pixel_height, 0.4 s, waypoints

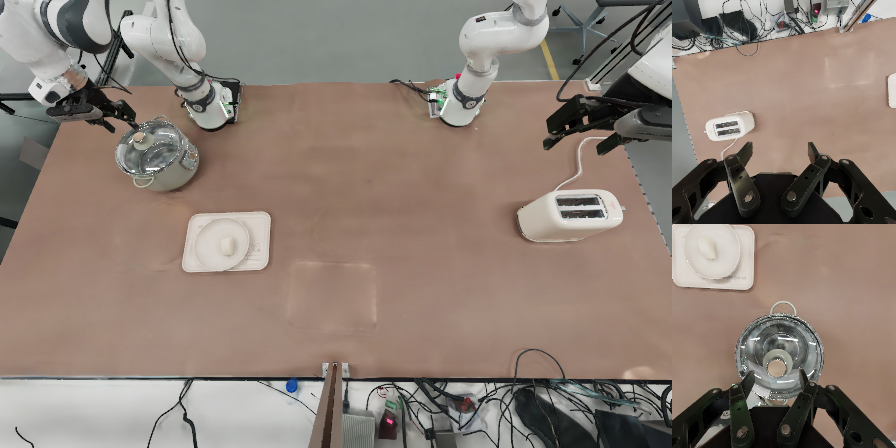R -701 689 579, 0 100 -1, -99 0 -13, 70. L 419 419 293, 1 100 -3, -99 1 13, 84. Camera 935, -2 94 34, 100 2 0

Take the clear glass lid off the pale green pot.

R140138188500500500499
